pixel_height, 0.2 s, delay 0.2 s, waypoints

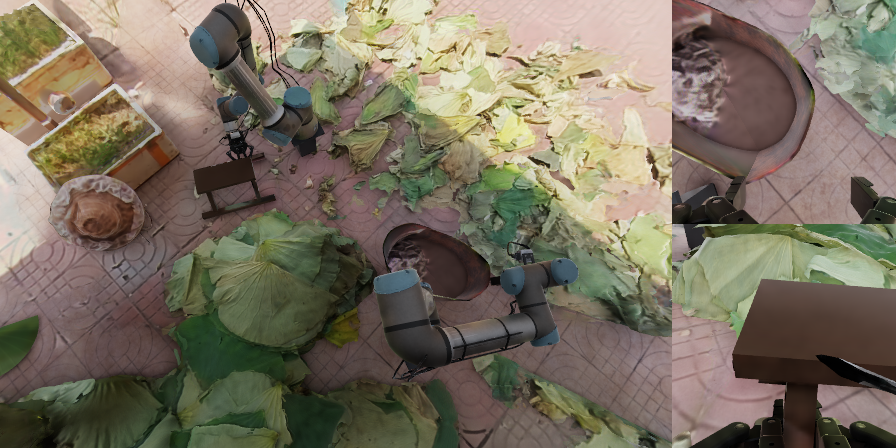R -440 1595 832, 23 59 -78, -95 -6 -32, 22. L 601 1317 224, -11 99 7, 99 11 7, 87. Camera 1712, 0 95 32, 100 0 0

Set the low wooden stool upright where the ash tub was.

R245167113500500500479 L503282394500500500501
